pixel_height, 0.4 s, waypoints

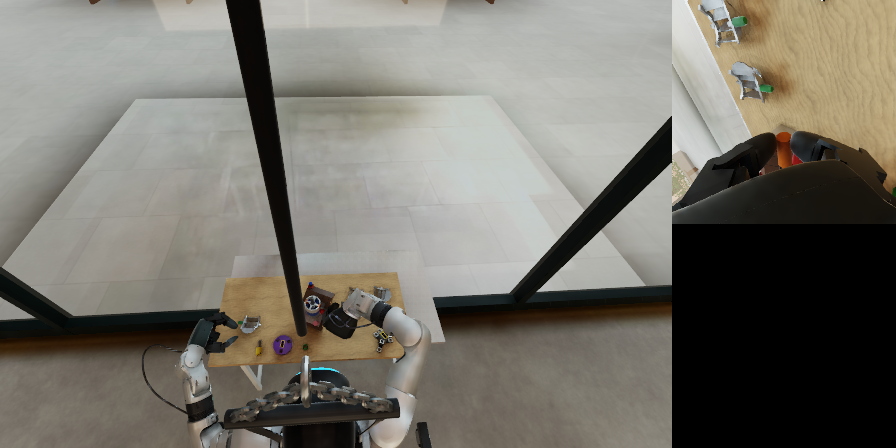R 31 894 405, 6 78 62, -31 60 -73, 12, tips -25 70 123, -24 89 121, -58 39 54. L -280 864 339, 85 46 25, -20 -15 97, 20, tips 13 66 125, 12 89 123, 46 35 50. Camera 1056, 1 75 66, 100 -1 0

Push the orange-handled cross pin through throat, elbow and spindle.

R338314162499502500488i500500500 L234332192500500500505t500501500i500499500
